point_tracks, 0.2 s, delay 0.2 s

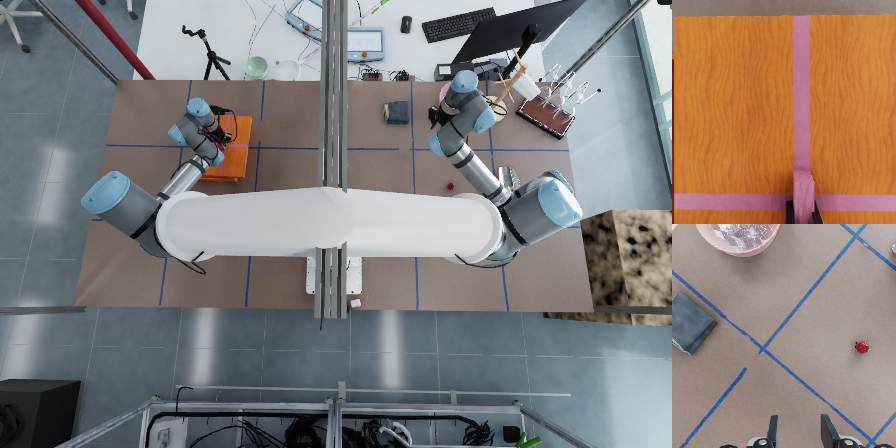R 412 -383 1355, 0 23 97, 63 76 -18, 39. L -550 -391 1615, 0 23 97, 100 5 -1, 15. Camera 1576, -1 -23 -97
0: (446.3, 114.1, 1.238)
1: (432.0, 125.3, 1.360)
2: (441.9, 135.5, 1.349)
10: (214.3, 131.3, 1.499)
11: (226.7, 143.9, 1.615)
12: (219.5, 143.6, 1.616)

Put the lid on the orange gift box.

0: (446.3, 114.1, 1.238)
1: (431.9, 125.2, 1.360)
2: (441.9, 135.6, 1.349)
10: (203.2, 134.1, 1.505)
11: (215.1, 146.3, 1.621)
12: (211.0, 146.1, 1.622)
